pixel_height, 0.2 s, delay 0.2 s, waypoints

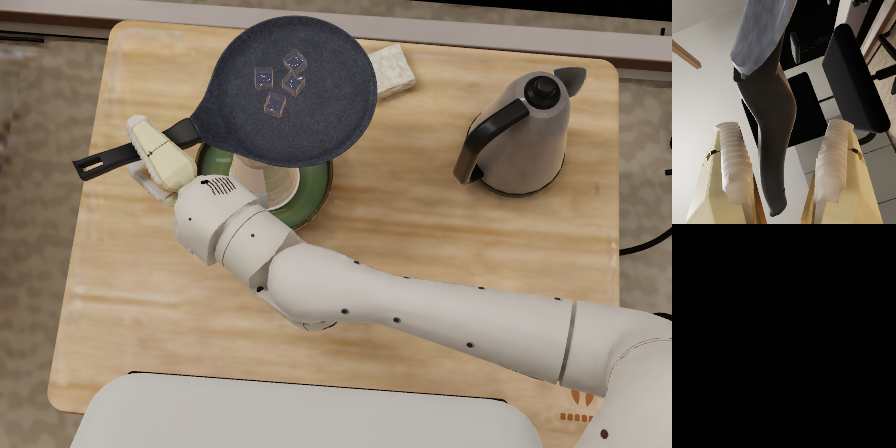R -236 1045 408, -74 9 67, -17 94 -31, 64. Camera 1333, 0 96 29, 100 0 0

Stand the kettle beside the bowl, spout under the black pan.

R168166291501500500501
